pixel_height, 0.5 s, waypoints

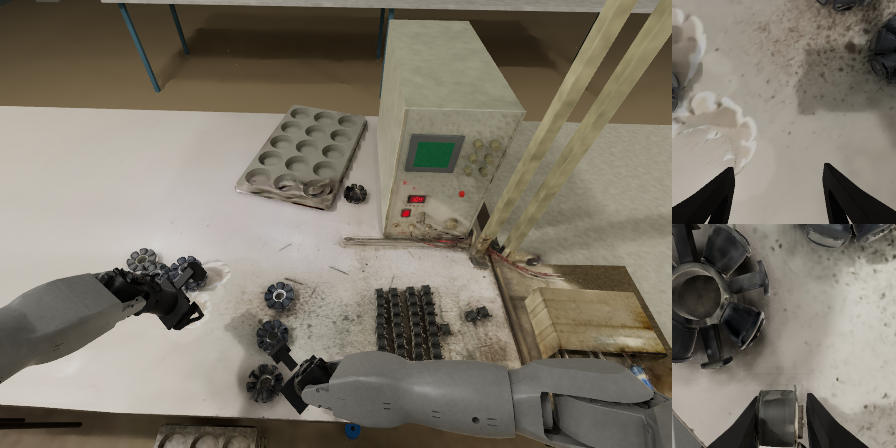R -83 855 222, -26 94 22, 67 1 74, 28. L -348 755 366, 25 93 28, 74 0 -68, 55. Base. Camera 861, 0 76 65, 100 0 0

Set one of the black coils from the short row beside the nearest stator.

R301386000499500500472 L192309106500500500501 B500500500
